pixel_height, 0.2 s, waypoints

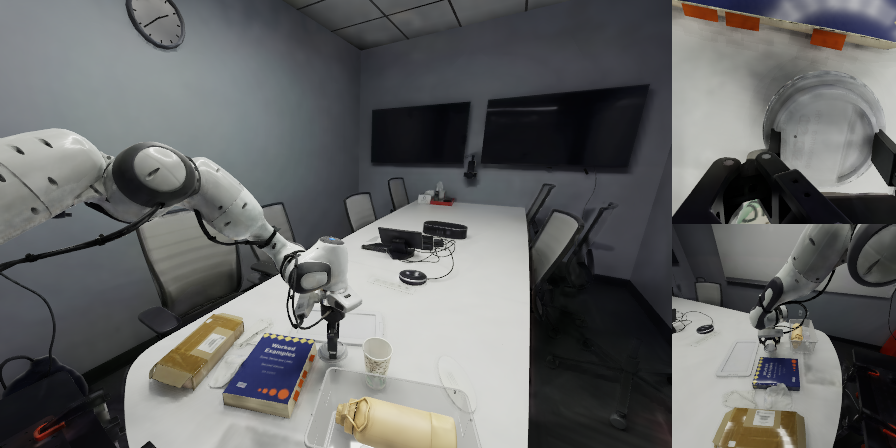R -11 577 689, 0 100 0, 4 0 100, 66. Camera 649, 0 26 96, 100 1 0

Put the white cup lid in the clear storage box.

R334349069500500499461
